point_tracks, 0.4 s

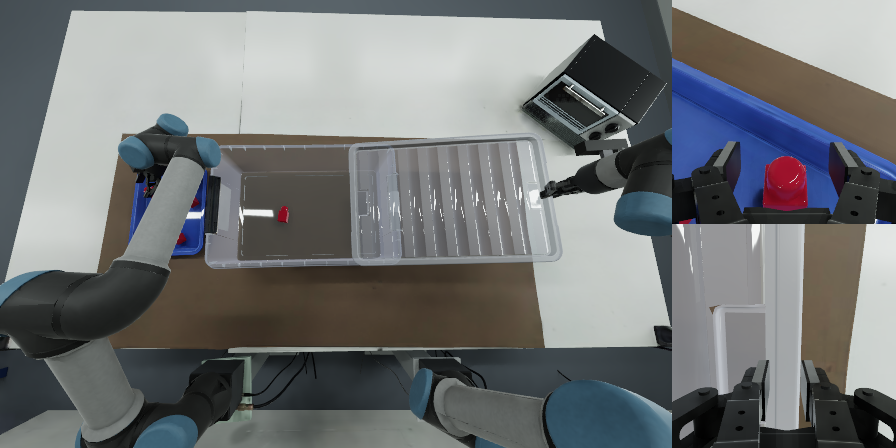R 616 -87 660, 5 17 98, 100 -4 -4, 20. L -669 -129 806, -69 54 47, -55 -82 13, 55. Camera 863, 2 -17 -99
0: (596.3, 178.0, 0.542)
1: (544.5, 193.7, 0.661)
2: (558.9, 193.1, 0.659)
10: (155.3, 164.1, 0.750)
11: (139.4, 178.5, 0.811)
12: (149.0, 195.7, 0.802)

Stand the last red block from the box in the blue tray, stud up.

0: (596.1, 178.0, 0.542)
1: (547.9, 193.6, 0.661)
2: (555.3, 193.3, 0.660)
10: (170.9, 153.9, 0.668)
11: (155.8, 170.9, 0.739)
12: (169.7, 189.3, 0.736)
